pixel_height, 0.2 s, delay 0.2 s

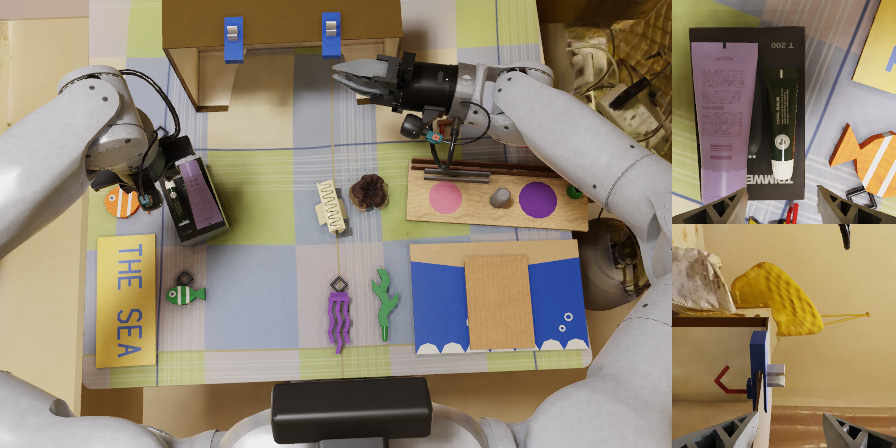R 7 854 399, -98 -1 19, 1 -100 1, 24. L -263 957 280, 1 100 0, -93 1 -37, 26. Camera 1116, 0 98 22, 100 0 0

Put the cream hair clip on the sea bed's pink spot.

R322084244498496489501 L157178160500500500499
